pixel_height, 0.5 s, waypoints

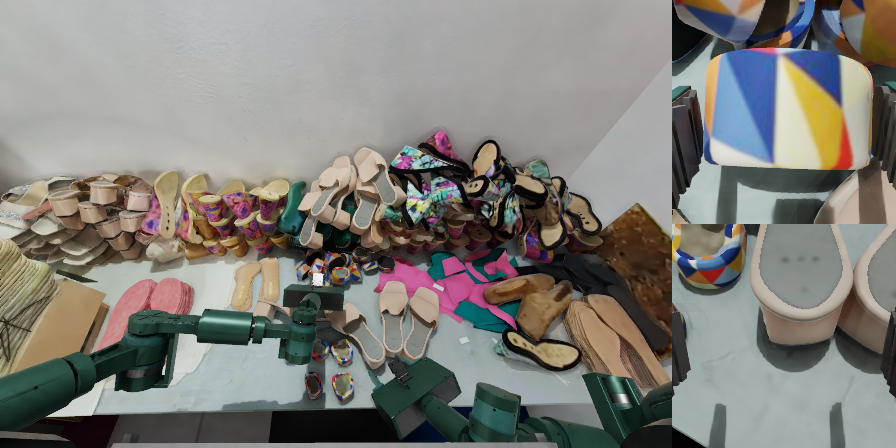R 121 736 156, -31 79 54, 87 1 49, 70. L -49 775 387, 5 80 59, 100 0 -8, 60. Base. Camera 836, 0 77 64, 100 0 0

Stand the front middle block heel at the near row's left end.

R386369101500500500499 L321290157452490456495 B500500500
